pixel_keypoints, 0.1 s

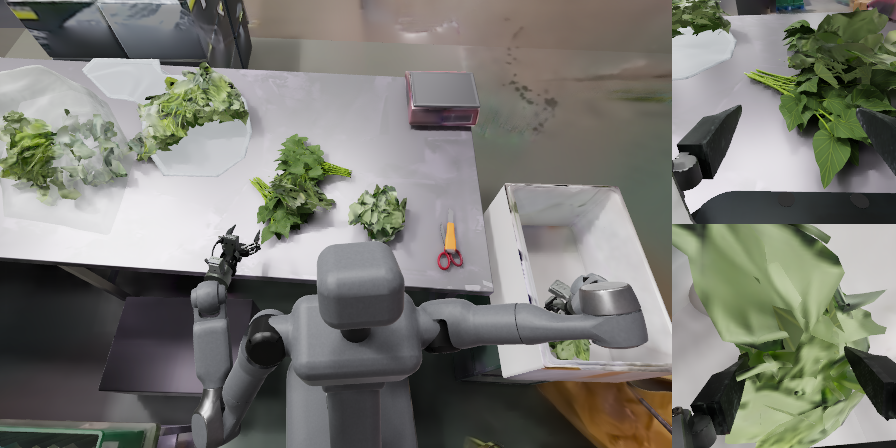R 760 370 1226, 18 62 77, 74 -60 31, 78. L -310 14 1263, 20 -69 70, 98 19 -9, 88. Camera 1251, -1 -47 -88

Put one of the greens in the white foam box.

R728645520710680519725653517
